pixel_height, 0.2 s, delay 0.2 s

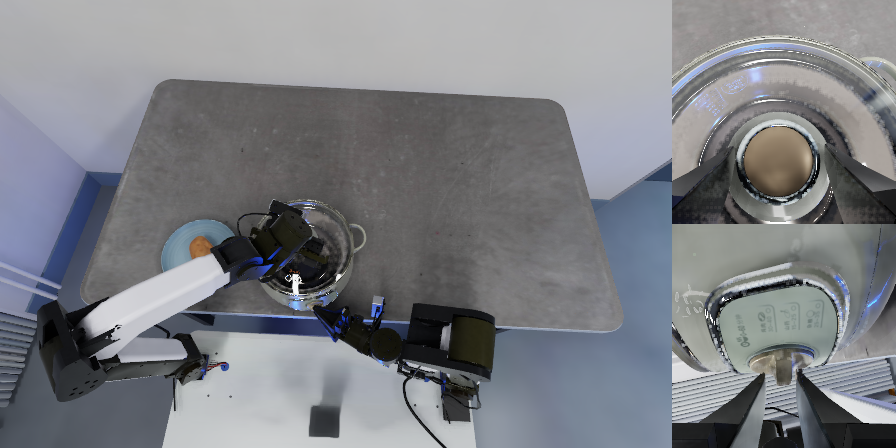R -26 813 155, -84 18 52, 6 97 -24, 17. L -62 723 298, 27 79 55, 91 -3 -41, 56. Camera 902, 2 91 42, 100 -2 0

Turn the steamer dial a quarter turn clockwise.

R317313088499500500515 L301241172496501502501
